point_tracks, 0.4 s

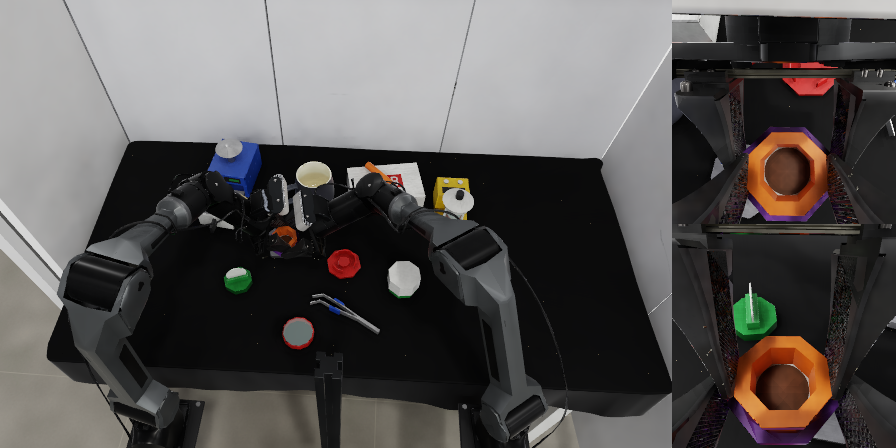R -102 32 1046, -82 41 41, -16 -84 52, 60. L -106 23 1031, 55 37 75, 16 83 -53, 47. Camera 961, 0 -58 -81
0: (333.8, 215.3, 0.997)
1: (288.2, 256.6, 1.025)
2: (283.9, 223.3, 1.066)
10: (242.7, 212.8, 0.940)
11: (285.3, 250.0, 1.013)
12: (281.7, 221.7, 1.048)

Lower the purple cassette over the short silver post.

0: (333.9, 214.9, 0.996)
1: (288.1, 254.6, 1.026)
2: (284.1, 224.3, 1.063)
10: (240.8, 205.2, 0.918)
11: (284.1, 242.5, 0.992)
12: (281.1, 216.7, 1.024)
